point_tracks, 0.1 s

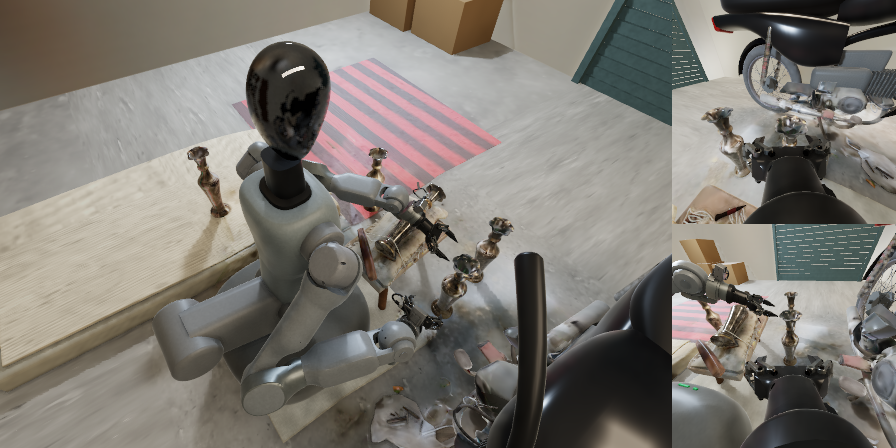R 303 269 1162, 49 -12 86, 77 53 -37, 97. L 439 101 1317, 75 65 11, -51 67 -54, 96. Camera 1479, 0 -63 -78
0: (416.7, 318.0, 1.059)
1: (412.6, 294.7, 1.183)
2: (442.9, 316.3, 1.141)
10: (429.8, 230.1, 1.304)
11: (447.7, 262.2, 1.286)
12: (457.8, 240.2, 1.349)

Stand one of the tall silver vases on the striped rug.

10: (426.8, 236.5, 1.325)
11: (444.1, 268.4, 1.307)
12: (454.2, 246.4, 1.370)
